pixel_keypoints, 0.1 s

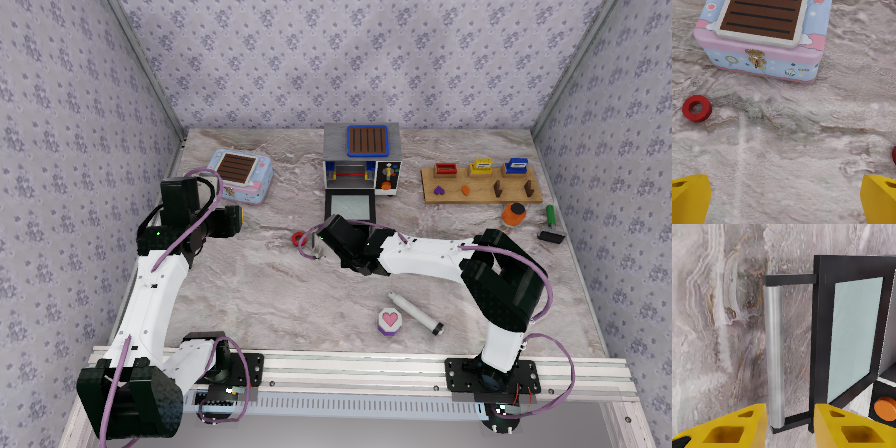R 38 35 951, -6 -19 98, 1 -98 -19, 22. L -269 -23 861, 4 -23 97, 100 2 -4, 69. Camera 906, -2 -53 -85

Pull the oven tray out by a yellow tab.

R522535504515526503516507504 L362503500403485500362484500
